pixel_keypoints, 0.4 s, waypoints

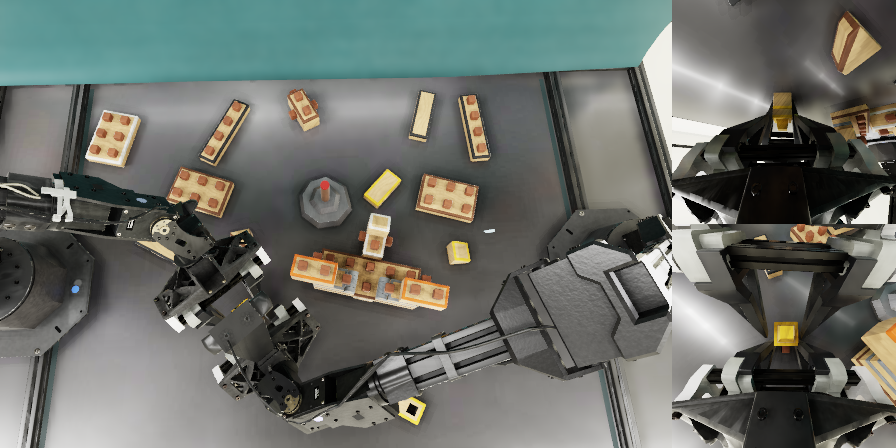R -127 149 673, -45 -31 84, 76 -62 18, 30. L -141 124 641, 28 63 73, 76 -60 23, 44. Camera 704, 1 -29 -96

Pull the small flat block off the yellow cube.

R445714496412653499422639491 L368564493426607497392650498
